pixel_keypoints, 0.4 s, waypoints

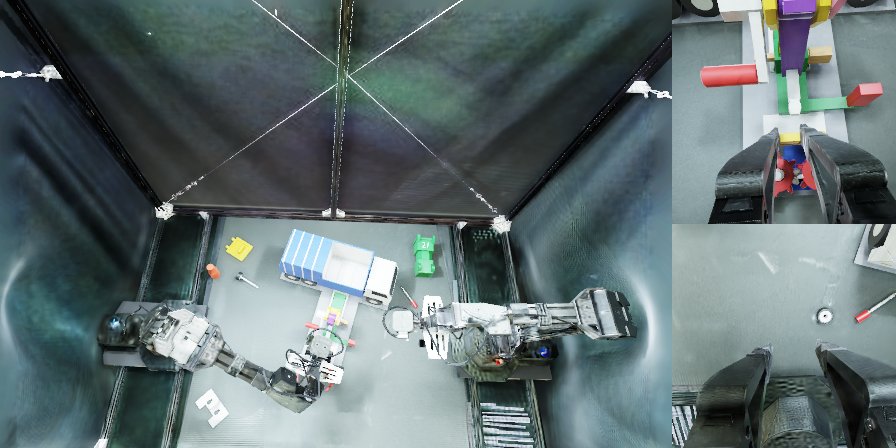R 224 293 1053, -21 43 88, 3 -90 44, 32. L -43 354 1141, 18 -30 94, 96 28 -9, 16. Camera 1257, 3 -44 -90

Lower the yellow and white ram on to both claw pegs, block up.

R604651500585678502584652498 L475726508489687508482684507
